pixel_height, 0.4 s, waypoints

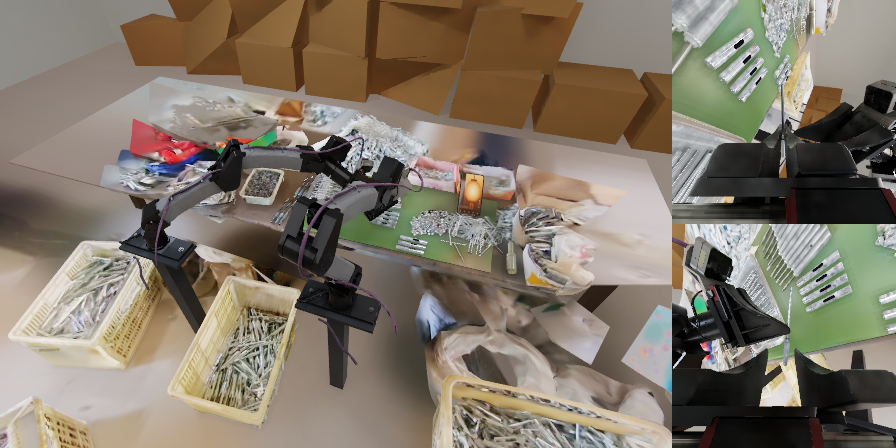R 83 711 789, 2 68 73, 56 60 -57, 42. L 90 744 828, 80 43 -43, 31 -90 -32, 3. Camera 839, 0 71 71, 100 0 0

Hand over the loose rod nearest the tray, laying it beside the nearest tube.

R359212096495503502490 L364205095500500500497
